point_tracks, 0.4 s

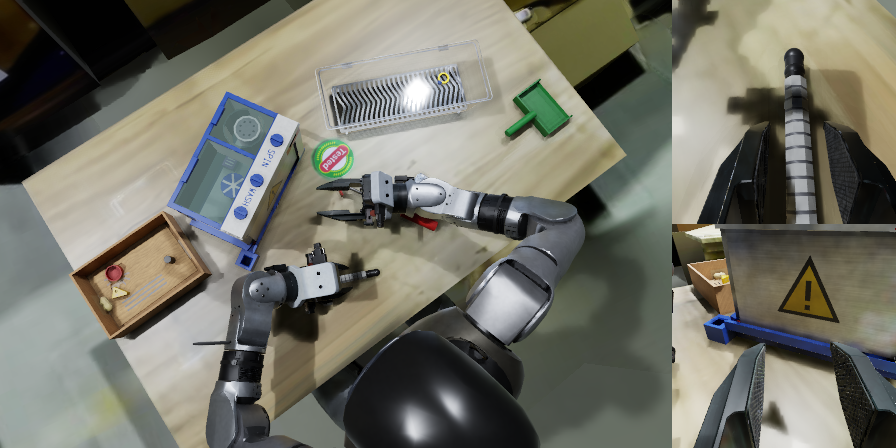R -20 -36 774, -100 2 3, -1 -99 17, 35. L 18 94 818, 80 -5 59, 17 97 -16, 29. Camera 835, 0 -16 -99
0: (398.5, 200.0, 0.771)
1: (324.0, 218.2, 0.770)
2: (323.7, 184.9, 0.779)
10: (285.6, 288.3, 0.747)
11: (349.2, 293.5, 0.814)
12: (344.1, 265.2, 0.822)

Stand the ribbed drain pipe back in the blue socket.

0: (398.6, 199.9, 0.771)
1: (324.0, 218.6, 0.769)
2: (323.7, 184.6, 0.779)
10: (285.6, 288.5, 0.749)
11: (347.7, 285.2, 0.818)
12: (345.6, 273.6, 0.821)
